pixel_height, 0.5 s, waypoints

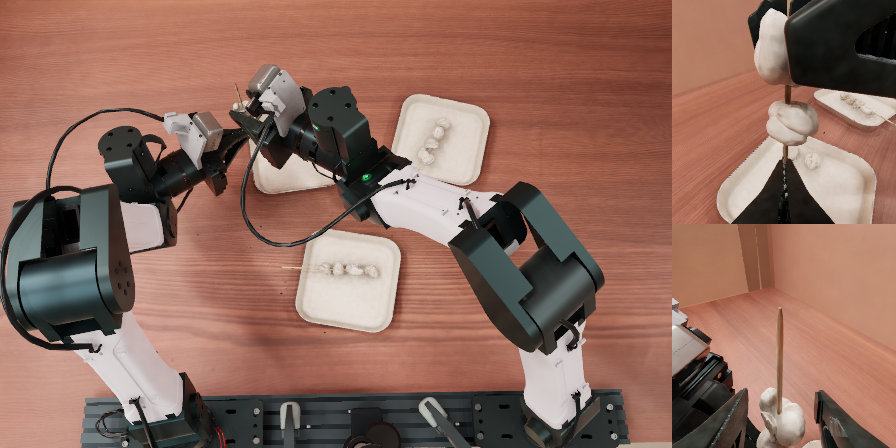R -140 712 406, -82 20 54, 55 1 84, 39. L -152 782 400, 80 14 59, 60 -2 -80, 1. Camera 894, -2 95 31, 100 2 0

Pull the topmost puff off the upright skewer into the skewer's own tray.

R246107181500500500490 L246134112500500500499
